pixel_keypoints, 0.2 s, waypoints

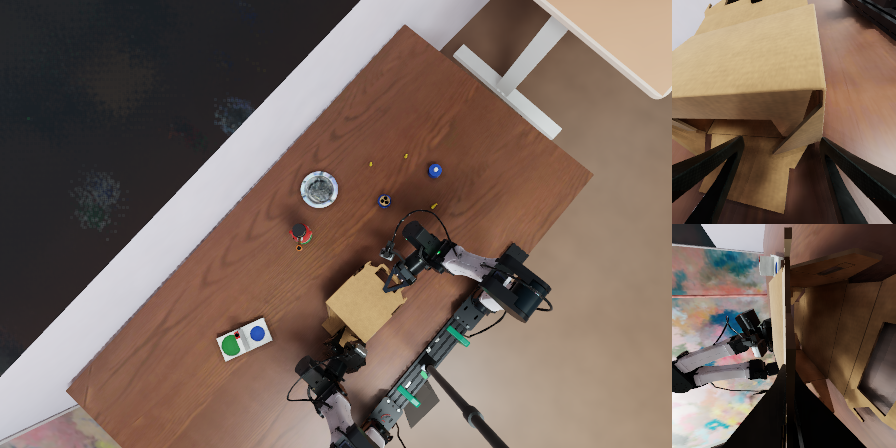R 148 184 1234, -72 66 20, 21 -6 98, 3. L 51 343 1282, 47 -64 61, 75 65 11, 76. Camera 1345, -1 -13 -99

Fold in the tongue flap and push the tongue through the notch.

R582556502551598505551596498 L494723499527691495505662504
